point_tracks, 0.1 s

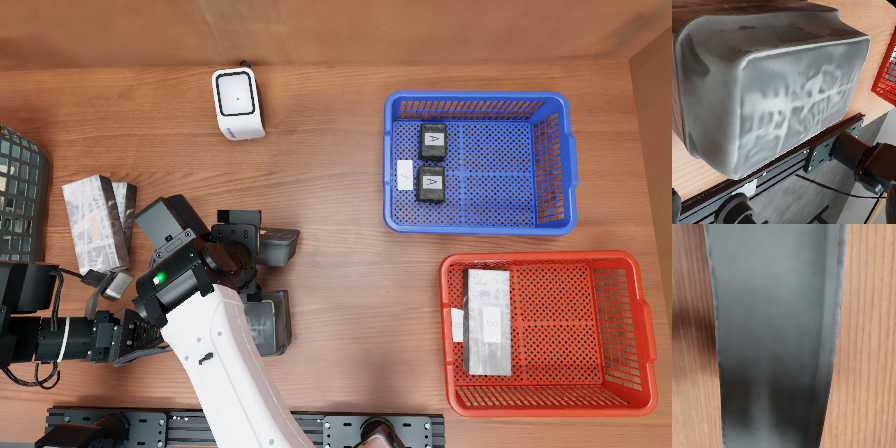R -148 47 582, 4 -7 100, 1 -100 -7, 96. L -285 176 532, 74 18 65, 67 -28 -69, 86. Camera 699, -4 -13 -99
0: (224.9, 263.7, 0.462)
1: (250.7, 284.1, 0.586)
2: (250.5, 217.3, 0.578)
10: (59.2, 338.9, 0.454)
11: (166.8, 333.5, 0.495)
12: (146.3, 337.2, 0.568)

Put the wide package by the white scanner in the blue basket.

0: (221.9, 262.3, 0.489)
1: (246.6, 282.3, 0.612)
2: (249.0, 218.2, 0.604)
10: (59.0, 338.8, 0.454)
11: (166.8, 333.4, 0.495)
12: (146.3, 337.0, 0.568)
